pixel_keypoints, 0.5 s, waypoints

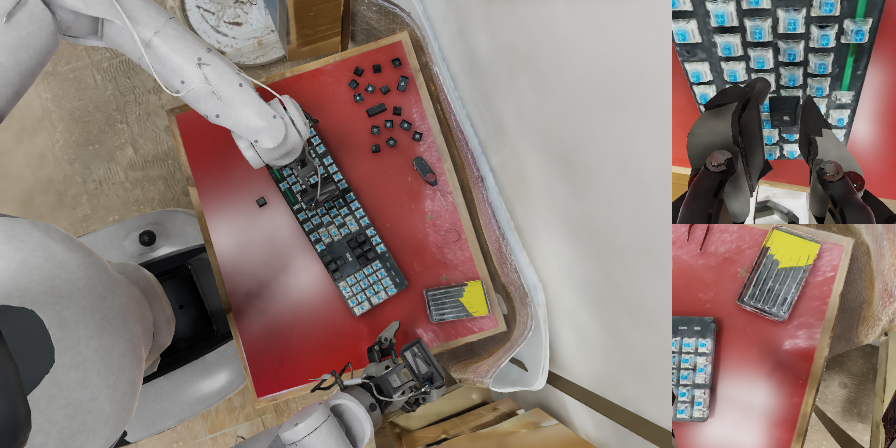R 141 217 877, 67 -38 63, 54 84 -8, 121. L -85 -127 1014, 5 4 100, -86 51 2, 15. Camera 1068, 0 -7 -100

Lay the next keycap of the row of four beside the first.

L430402499436422499445414500
